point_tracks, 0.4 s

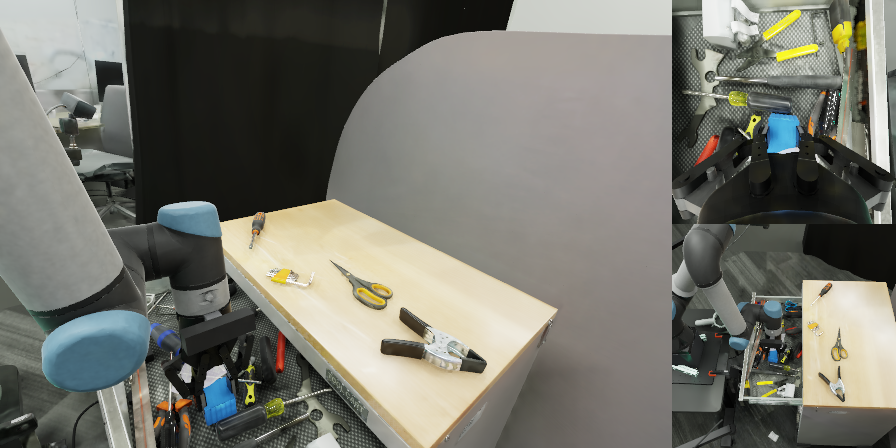R -188 268 522, 4 97 24, -79 18 -59, 36. Camera 390, 9 -91 -41
0: (206.7, 325.7, 0.493)
1: (234.4, 385.4, 0.538)
2: (198.8, 402.6, 0.505)

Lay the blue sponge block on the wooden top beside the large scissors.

0: (204.4, 313.8, 0.491)
1: (226.0, 386.7, 0.507)
2: (212.8, 392.9, 0.495)
